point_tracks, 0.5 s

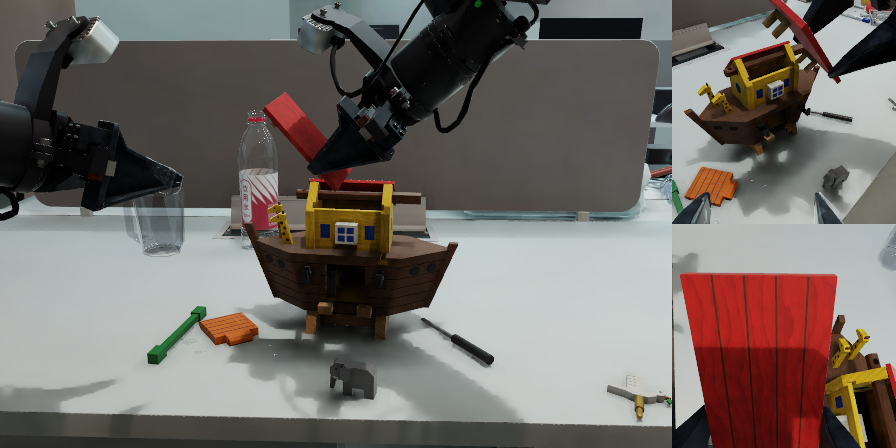R -4 -66 563, -70 53 47, 26 -43 87, 53. L -153 -41 493, 70 11 71, 68 18 -71, 51. Camera 306, 0 -96 -26
0: (431.6, 69.7, 0.507)
1: (320.4, 166.9, 0.532)
2: (341.3, 141.3, 0.595)
10: (-13.3, 143.4, 0.408)
11: (170.6, 179.5, 0.468)
12: (130.1, 169.1, 0.518)

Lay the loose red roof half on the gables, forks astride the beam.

0: (367.3, 79.4, 0.511)
1: (355.1, 181.9, 0.601)
2: (360.5, 157.6, 0.619)
10: (-20.6, 157.1, 0.404)
11: (162.6, 196.2, 0.470)
12: (119.7, 182.8, 0.517)
